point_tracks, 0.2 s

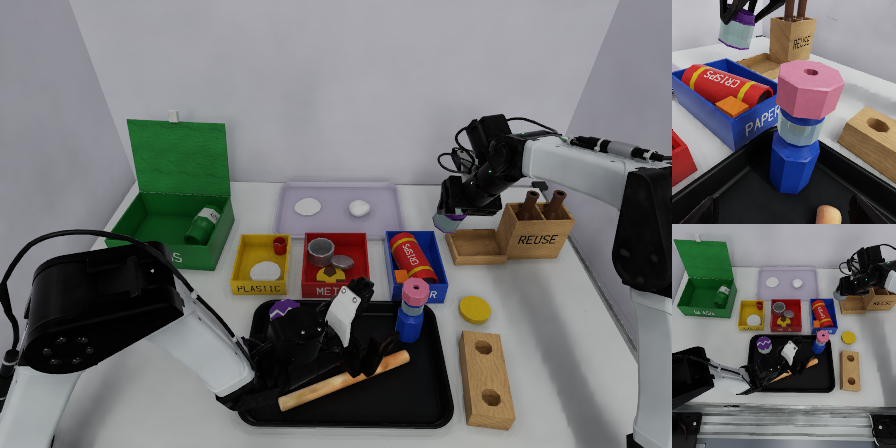R 245 -30 873, -20 34 92, -98 -5 -19, 56. L 67 167 711, 77 -21 61, 63 44 -64, 75. Camera 677, 1 -75 -66
0: (484.6, 185.3, 0.763)
1: (471.4, 210.7, 0.881)
2: (437.3, 208.7, 0.866)
10: (319.8, 351.5, 0.638)
11: (396.4, 340.9, 0.680)
12: (357.3, 307.2, 0.741)

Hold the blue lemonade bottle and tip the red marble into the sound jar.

0: (497.0, 185.4, 0.788)
1: (485.5, 218.8, 0.891)
2: (468.8, 219.2, 0.890)
10: (337.8, 357.1, 0.649)
11: (408.6, 349.2, 0.701)
12: (370.5, 312.0, 0.754)
